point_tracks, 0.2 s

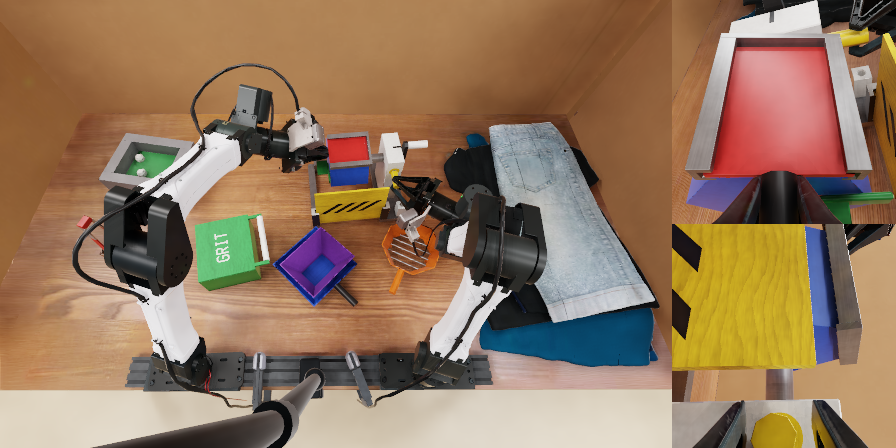R 146 -95 798, -83 -50 25, 1 -46 -89, 31. L -33 -166 767, 83 3 56, 11 97 -21, 17. Camera 805, 0 -46 -89
0: (442.6, 208.7, 0.768)
1: (395.2, 190.4, 0.820)
2: (398.9, 178.2, 0.775)
10: (273.1, 143.7, 0.700)
11: (322.6, 159.7, 0.763)
12: (321.0, 144.8, 0.771)

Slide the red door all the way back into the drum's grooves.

0: (453.1, 214.7, 0.761)
1: (404.7, 195.8, 0.815)
2: (409.0, 183.7, 0.768)
10: (267.7, 141.3, 0.688)
11: (318.8, 159.9, 0.750)
12: (316.7, 139.4, 0.759)
